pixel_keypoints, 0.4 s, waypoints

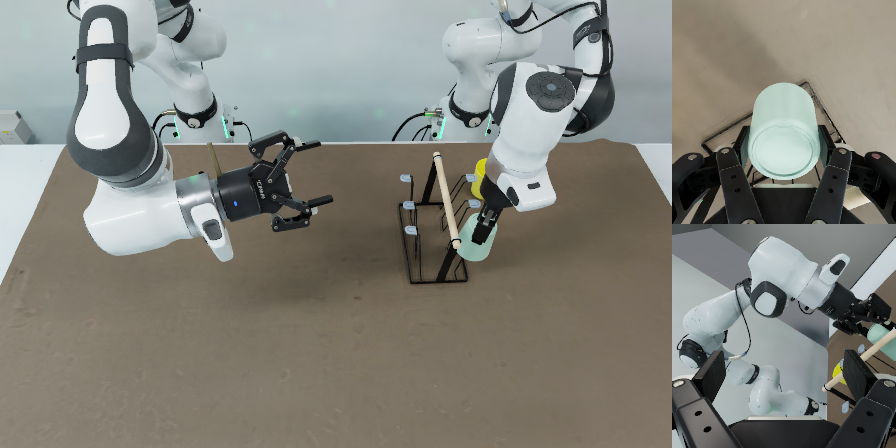R -15 -83 685, 95 -28 15, 20 89 40, 88. L 299 10 906, -1 58 81, -49 70 -52, 63. Camera 880, 1 -59 -81

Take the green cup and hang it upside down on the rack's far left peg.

R416453500483368498498471501 L662454500640521511647499489
